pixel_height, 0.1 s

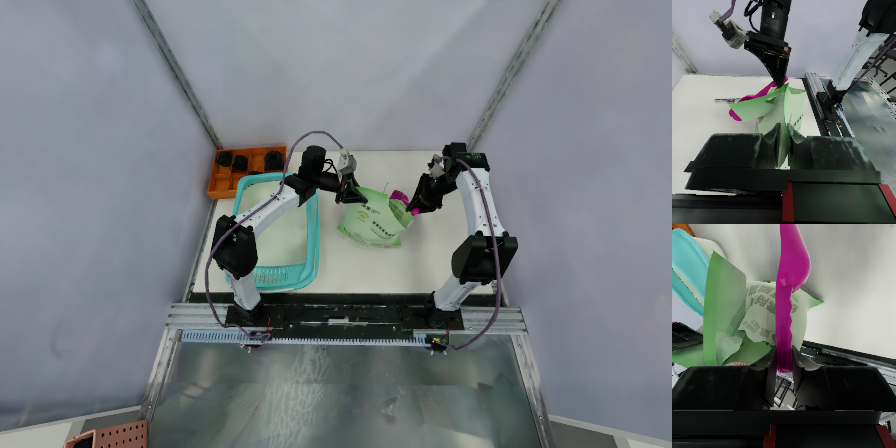R 230 741 467, -46 87 18, 84 49 -23, 20. L 70 691 481, 98 15 -17, -15 -14 -98, 11. Camera 970, -3 87 49, 100 3 0

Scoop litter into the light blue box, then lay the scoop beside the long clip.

R408218228465537522480 L365197278501498500489
